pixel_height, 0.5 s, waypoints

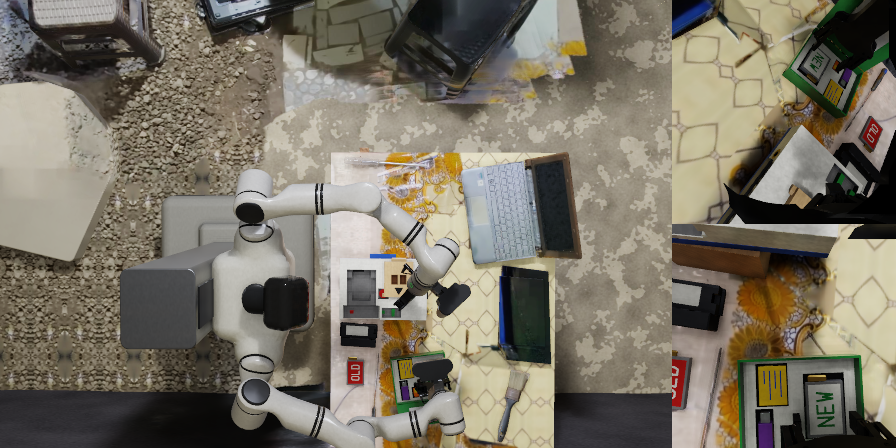R 240 1944 -476, -2 100 0, 99 2 14, 57. L 156 1876 -256, -20 87 -45, -70 -45 -55, 0. Camera 1998, -1 100 -3, 100 1 0

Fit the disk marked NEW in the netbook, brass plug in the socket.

R433381055501499498499 L402304121500500500500
